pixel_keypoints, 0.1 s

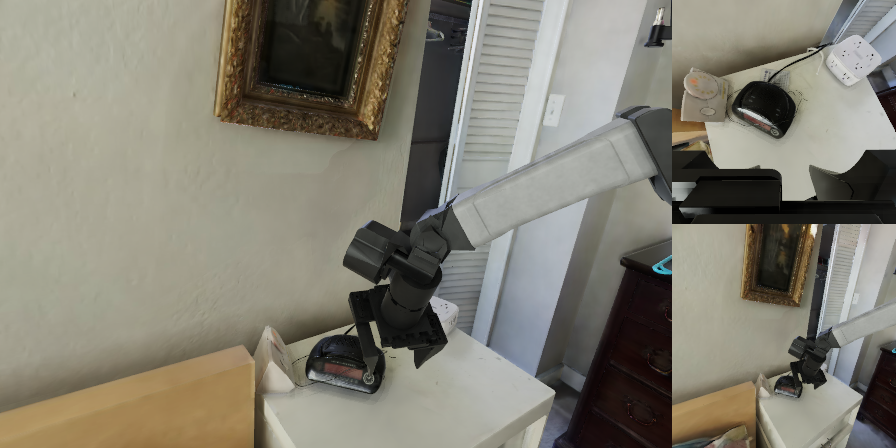R 90 218 631, -13 66 74, 97 -7 23, 74. Camera 506, 6 -94 -33

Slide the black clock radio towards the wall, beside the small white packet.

R581639481529699487584688485
